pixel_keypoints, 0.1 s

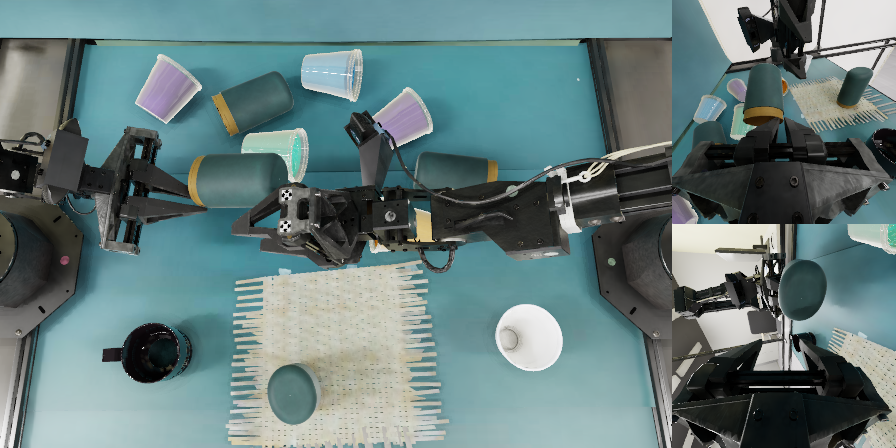R -86 14 519, -95 8 31, 32 26 91, 64. L -173 -26 593, 97 16 20, -12 98 -18, 7. Camera 677, 0 -28 -96

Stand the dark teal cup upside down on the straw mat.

R526507537409506548443530533 L264445499364483496366458495
